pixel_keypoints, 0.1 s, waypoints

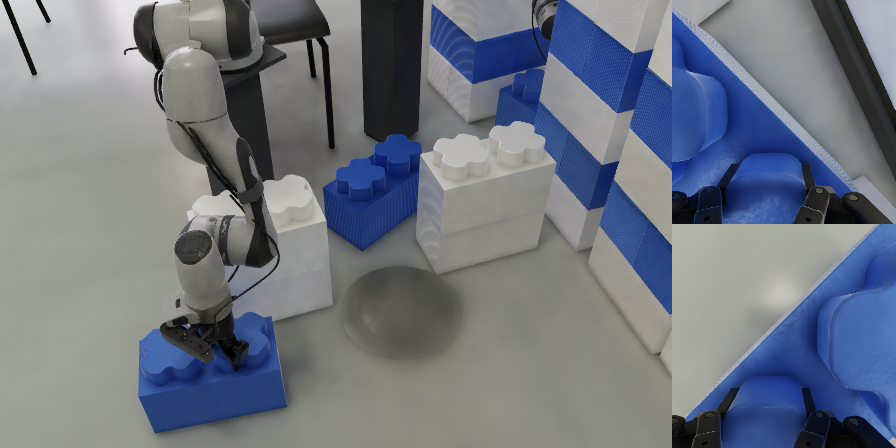R -236 291 1445, 5 72 69, -83 -35 43, 55. L 722 -385 2085, 6 67 74, 97 13 -20, 55. Camera 1367, -5 -72 -69

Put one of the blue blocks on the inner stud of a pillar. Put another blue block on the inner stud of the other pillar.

R381640489397698496384687484 L738253492736304495724302491
